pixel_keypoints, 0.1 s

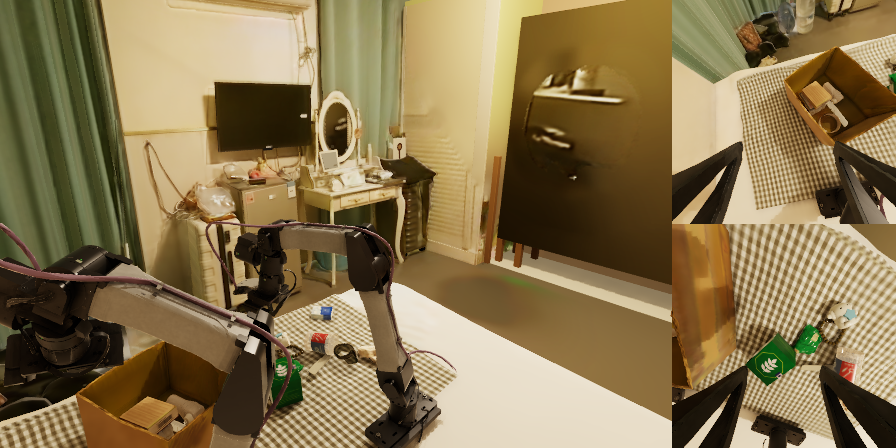R -185 248 1063, -16 93 34, 37 -26 89, 72. L -414 218 634, -40 56 73, 86 -3 50, 89. Camera 772, 0 -95 -32

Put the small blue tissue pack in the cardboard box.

R445573521426644516444619523 L231668500279697502191719498
